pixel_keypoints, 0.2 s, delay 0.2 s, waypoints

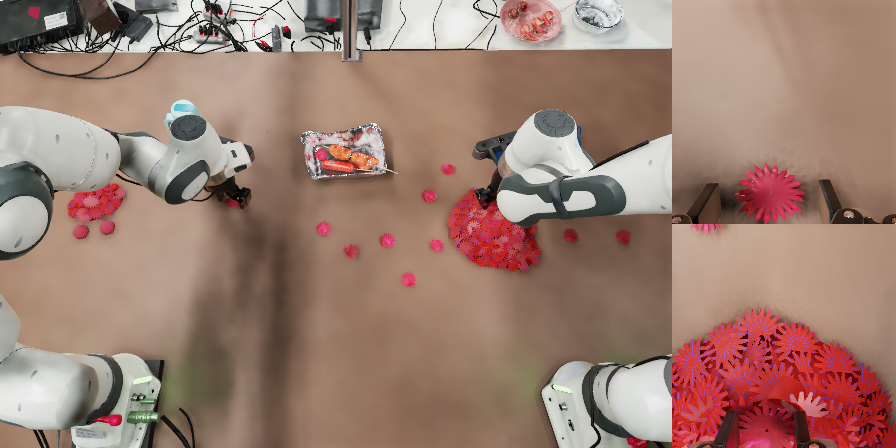R 396 -56 1092, 2 36 93, 96 -28 8, 35. L -283 -64 1169, 2 36 93, 94 32 -15, 62. Camera 1070, -2 -36 -93

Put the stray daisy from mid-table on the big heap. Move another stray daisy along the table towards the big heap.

R671435500651469501659466499 L384435497399467501392463493
